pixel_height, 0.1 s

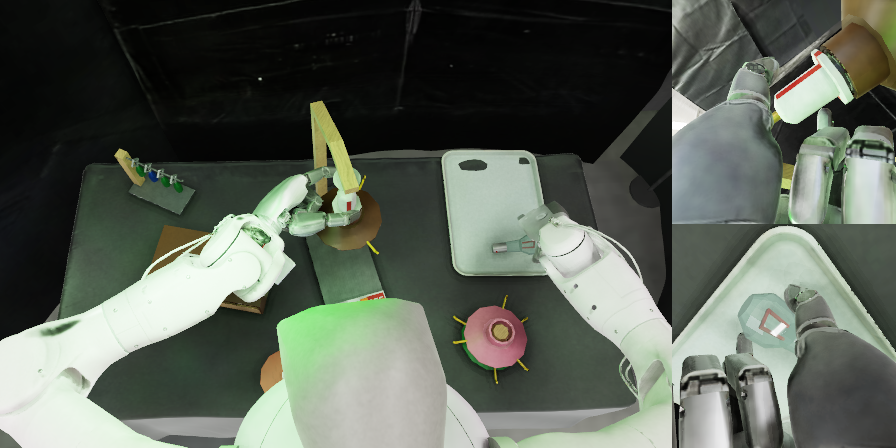R 445 1136 448, 34 94 2, 5 0 -100, 53, tips -54 -64 200, -51 -127 200, -26 -78 97, -6 -80 91, 13 -86 81. L 21 841 407, 90 42 13, -23 19 96, 59, tips -53 64 198, -52 134 198, -25 79 97, -4 81 92, 15 86 82. Camera 1169, 0 92 40, 100 0 0

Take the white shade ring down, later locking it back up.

R539240052500500500503t500499500i500501500m500500500l500500500 L347201327500500500503t500500500i500500500l500500500
